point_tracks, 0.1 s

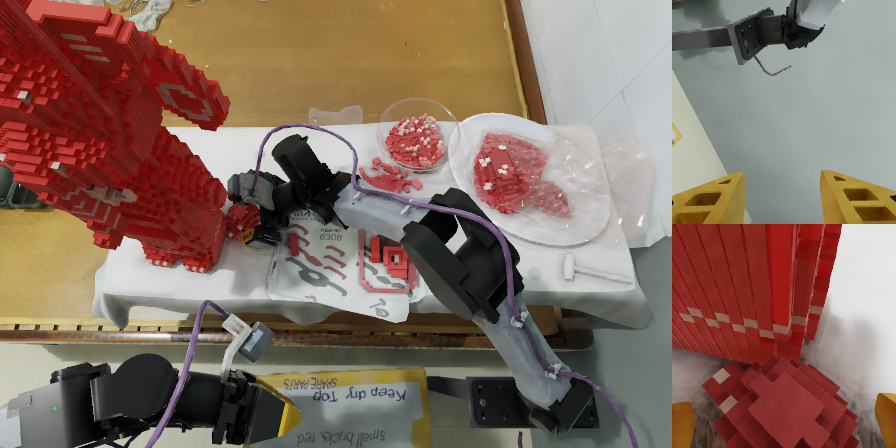R -178 -18 776, -87 26 42, -12 -94 33, 87. L -60 233 501, 93 25 26, 31 -17 -94, 35. Camera 747, 0 -33 -94
0: (295.2, 196.9, 0.726)
1: (244.9, 240.8, 0.758)
2: (242.8, 189.6, 0.794)
10: (189.6, 397.1, 0.470)
11: (292.9, 416.7, 0.475)
12: (284.2, 405.0, 0.527)

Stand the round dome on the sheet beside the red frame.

0: (295.0, 196.7, 0.725)
1: (244.7, 239.2, 0.759)
2: (242.6, 190.8, 0.793)
10: (189.6, 397.2, 0.470)
11: (292.9, 416.7, 0.475)
12: (284.2, 405.0, 0.527)
